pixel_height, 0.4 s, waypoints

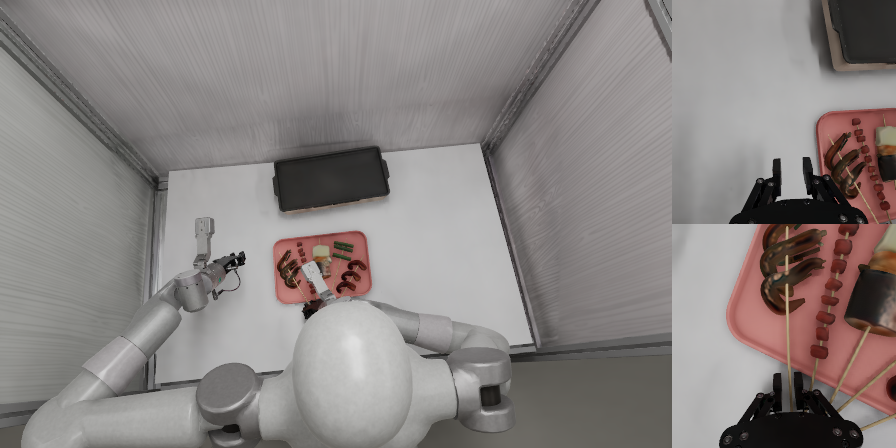R -91 1256 187, -42 87 25, 81 24 53, 12. L -299 1155 312, 16 82 55, 97 -24 8, 22. Camera 1289, -1 94 33, 100 1 0

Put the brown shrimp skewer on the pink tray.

R323295052500500501499 L237257133499501500501
